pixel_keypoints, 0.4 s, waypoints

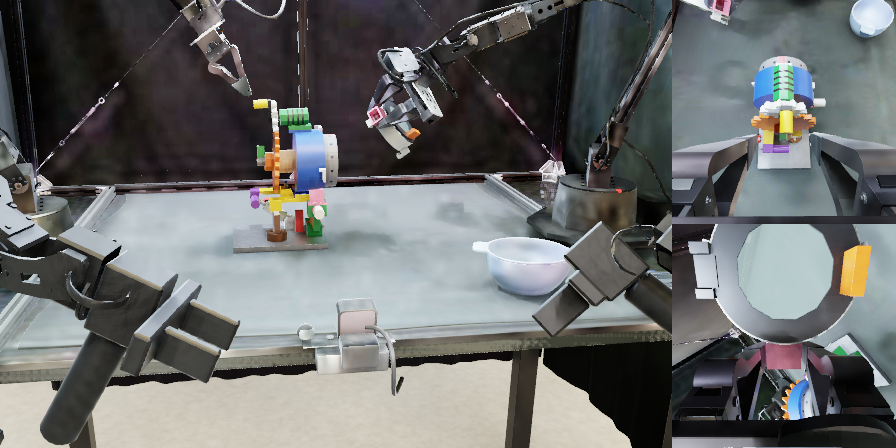R 83 -204 1210, -72 52 46, 40 85 -33, 28. L -148 -221 1059, 58 75 31, 13 29 -95, 44. Camera 369, 0 -95 -30

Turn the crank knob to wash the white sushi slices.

R615319464548345435550359440 L362205500410301498410295502
